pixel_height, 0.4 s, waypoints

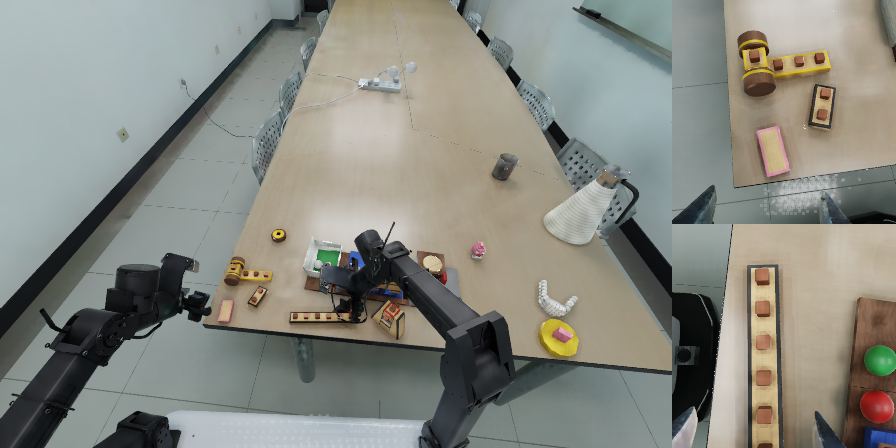R 18 706 375, -55 84 1, 6 2 100, 57. L -313 619 338, 18 73 66, 96 1 -27, 51. Camera 820, 1 74 67, 100 -2 0

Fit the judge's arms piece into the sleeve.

R315309063503492494501 L196294201500500500501
